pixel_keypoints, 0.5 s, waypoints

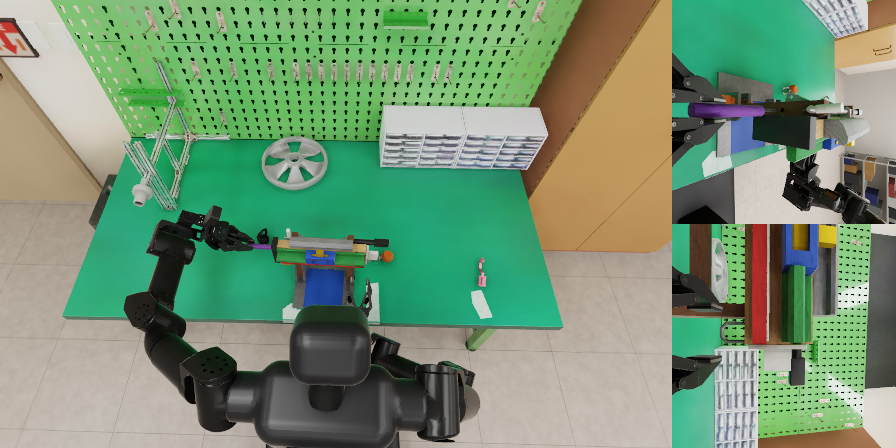R 78 191 1375, 6 -95 29, 100 6 -4, 47. L -288 70 1376, 87 31 40, -5 84 -53, 16. Camera 1428, 0 -54 -84

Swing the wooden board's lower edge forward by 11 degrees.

R521640500514584500531586500 L381514500415534503416526497
